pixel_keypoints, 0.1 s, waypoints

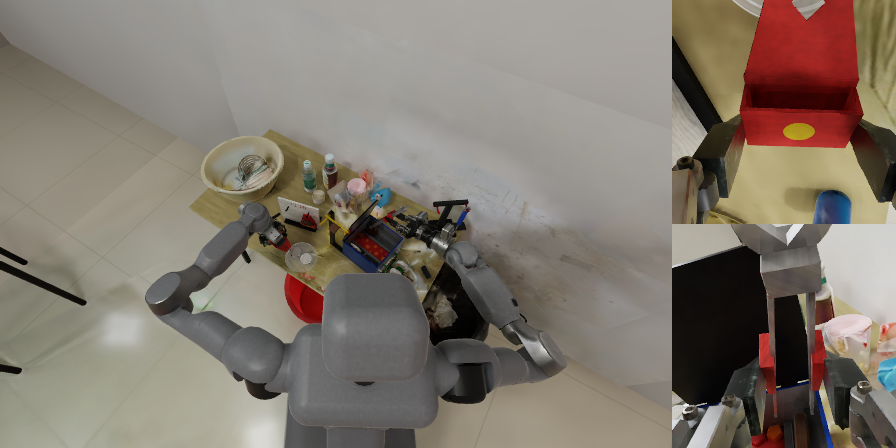R 204 -30 1266, -75 -46 48, 66 -56 50, 37. L -248 57 1396, 8 27 96, -67 73 -15, 62. Camera 1292, -1 -51 -86

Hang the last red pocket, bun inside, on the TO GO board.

R581510501550493502557483498 L441520485449540486457517483
